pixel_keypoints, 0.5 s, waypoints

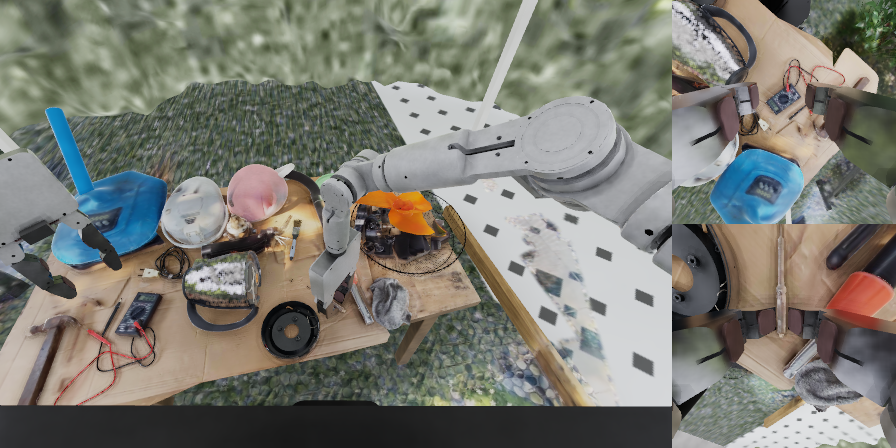R 1 239 864, 0 65 76, 60 -61 52, 19. L -546 119 653, 16 74 66, -69 56 -46, 83. Base. Head 0 50. Camera 1522, 0 -64 -76

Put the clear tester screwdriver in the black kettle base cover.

R500589500497624503503613497 L216523500235600502280559498 B500500500 E501500
